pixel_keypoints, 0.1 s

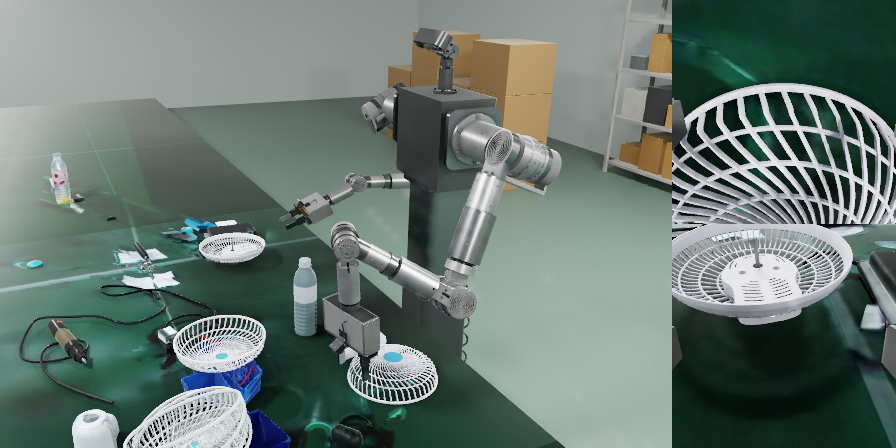R -177 -6 2305, -87 46 -16, -33 -32 89, 80. L 40 329 1505, 5 92 38, -60 -28 75, 80. Camera 901, 0 -94 -34

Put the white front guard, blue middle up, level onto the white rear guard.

R480475500454504500447491500 L515647500503700500531729500
